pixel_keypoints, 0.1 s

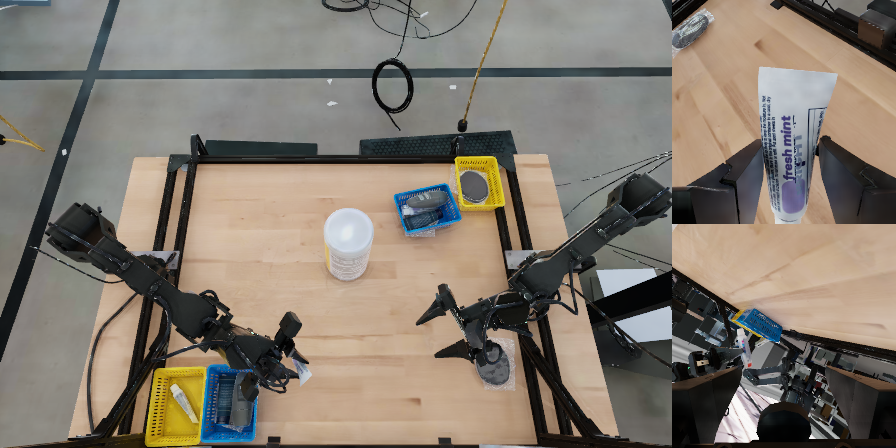R 201 243 864, -85 46 25, 51 85 13, 79. L -75 294 830, 75 48 46, -54 84 0, 29. Camera 1011, 0 -41 -91

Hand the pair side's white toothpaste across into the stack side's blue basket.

R656629491594650498624693517 L406698478443733505450724503
